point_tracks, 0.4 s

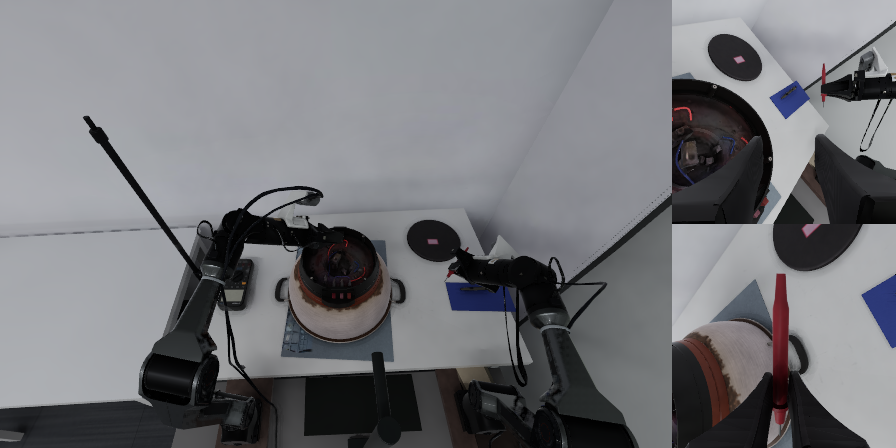R 311 116 763, -26 9 96, 73 67 14, 9. L -9 31 682, 85 10 52, 52 6 -85, 35. Camera 891, -2 -65 -76
0: (491.3, 272.0, 0.647)
1: (451.8, 265.1, 0.761)
2: (459.3, 272.4, 0.765)
10: (283.4, 233.1, 0.620)
11: (338.1, 238.5, 0.659)
12: (326.2, 236.2, 0.705)

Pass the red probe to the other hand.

0: (476.9, 261.8, 0.629)
1: (432.2, 254.2, 0.732)
2: (437.4, 257.3, 0.740)
10: (287.2, 229.2, 0.628)
11: (341.9, 232.1, 0.662)
12: (330.8, 231.2, 0.709)
